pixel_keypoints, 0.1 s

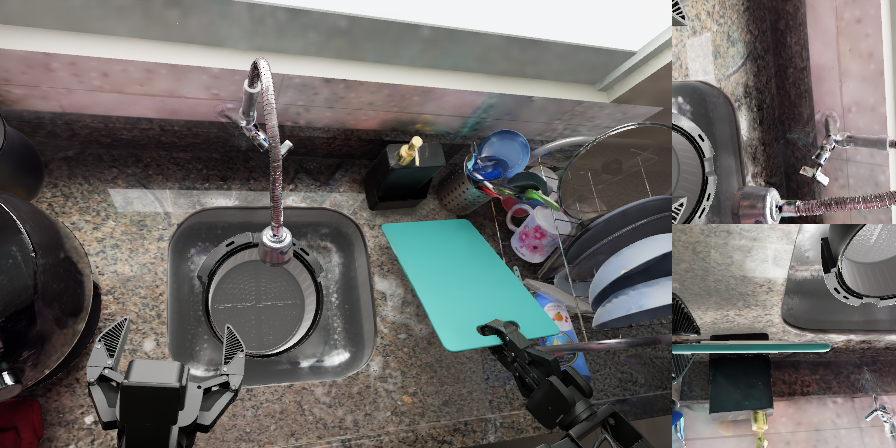R 249 163 731, -50 -60 63, 17 -78 -61, 5. L -186 111 555, -11 -59 80, 96 13 23, 108. Camera 846, 26 -31 -91

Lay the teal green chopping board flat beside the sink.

R688768554635679546639667550
